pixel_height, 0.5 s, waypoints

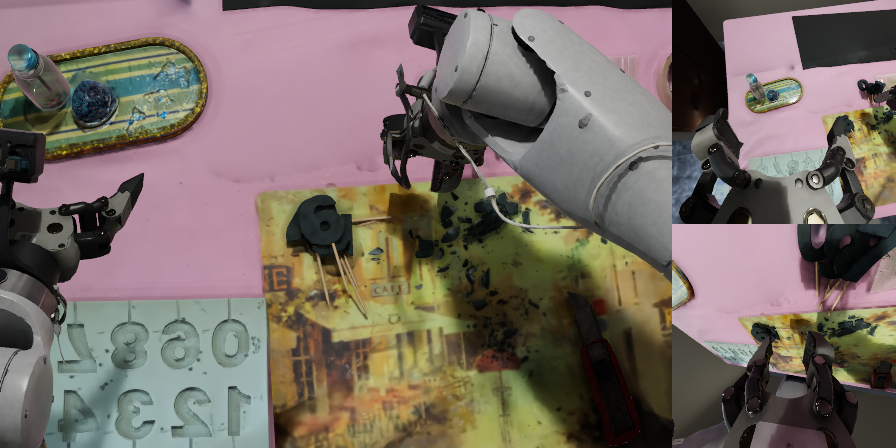R 78 1079 266, -25 97 -6, 95 23 -19, 45. L -236 928 221, 9 57 82, 100 -1 -10, 121. Camera 1163, 0 98 18, 100 0 0

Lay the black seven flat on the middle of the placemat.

R487118073502558490489
